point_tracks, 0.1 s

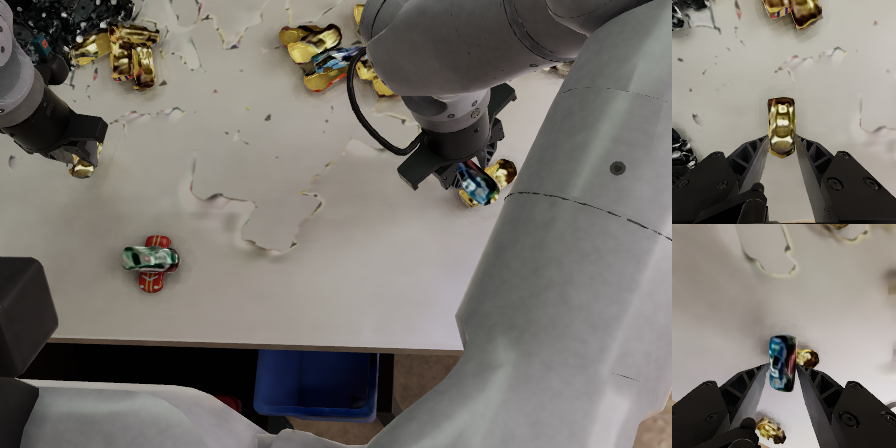R 148 -55 893, 30 41 86, 74 -67 6, 31. L -309 -71 984, 17 38 91, 97 11 -23, 28. Camera 864, -16 -38 -91
0: (451.1, 117.1, 0.790)
1: (453.8, 189.4, 0.892)
2: (487.3, 158.7, 0.895)
10: (29.8, 115.5, 0.875)
11: (98.9, 167.4, 0.979)
12: (63.0, 163.8, 0.990)

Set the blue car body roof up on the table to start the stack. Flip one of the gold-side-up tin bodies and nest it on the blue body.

0: (399.2, 125.6, 0.775)
1: (408.5, 197.9, 0.876)
2: (431.1, 166.7, 0.885)
10: (20.6, 105.1, 0.858)
11: (88.9, 158.6, 0.962)
12: (57.2, 155.3, 0.972)
